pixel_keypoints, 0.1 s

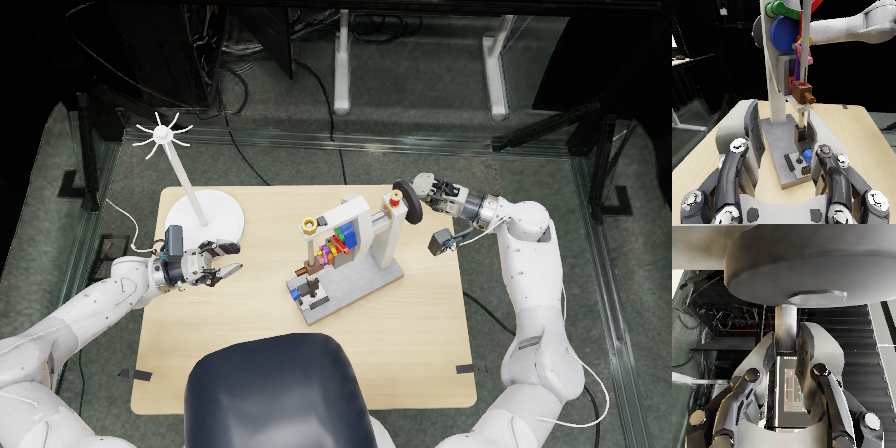R 169 -80 1126, -93 -34 14, 2 -44 -90, 18. L -206 68 1084, 96 -24 -11, 17 88 -44, 38. Camera 1255, 2 -44 -90

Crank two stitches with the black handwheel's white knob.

R632483505578461503581451508 L349568500403569499401528501
